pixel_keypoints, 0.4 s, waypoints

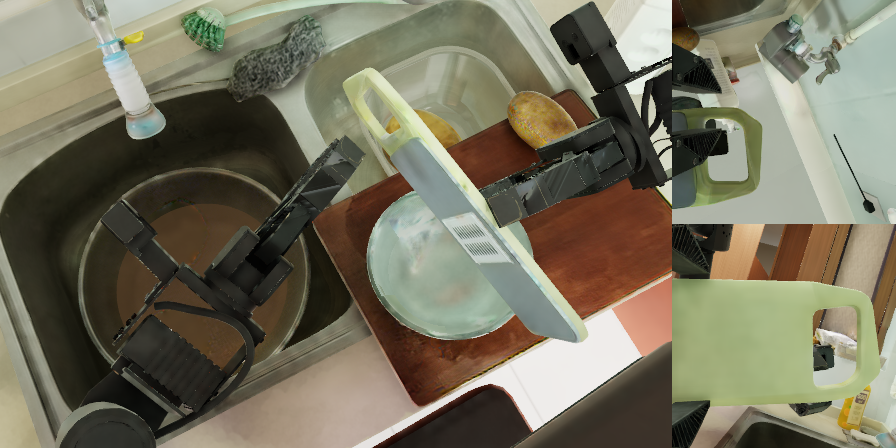R 103 0 614, -89 43 -15, -15 5 99, 104. L 7 -65 650, 63 -77 12, 21 2 -98, 35. Camera 1015, 0 -31 -95

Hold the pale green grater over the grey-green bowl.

R731414500633496536603502469 L452497507542344504526355510
